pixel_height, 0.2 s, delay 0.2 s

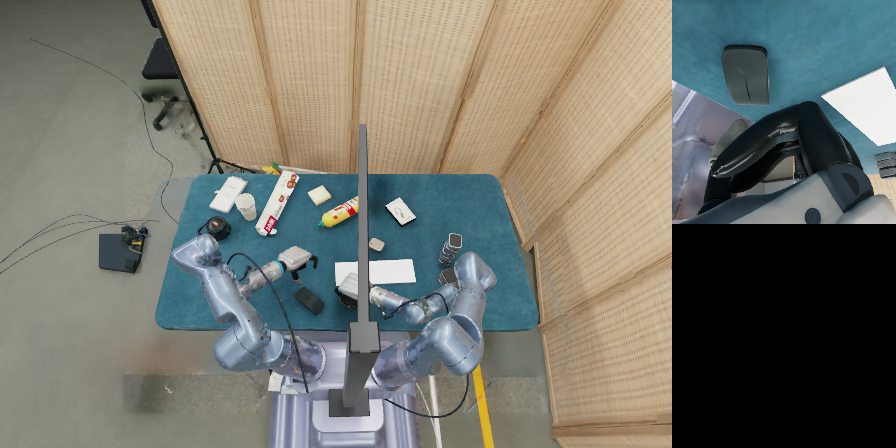R 40 1217 431, -21 92 -34, -86 -1 52, 57, tips -25 92 116, -40 139 132, -35 80 77, -48 80 63, -63 77 56. L -111 1162 508, 45 81 -37, 63 1 78, 66, tips 16 87 120, 33 143 134, 34 76 83, 44 79 65, 61 78 58. Camera 1266, -1 85 53, 100 1 0

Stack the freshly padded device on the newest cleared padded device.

R367301075499519500482t500499501i500500500 L308274104500500500506t500500500i500500500
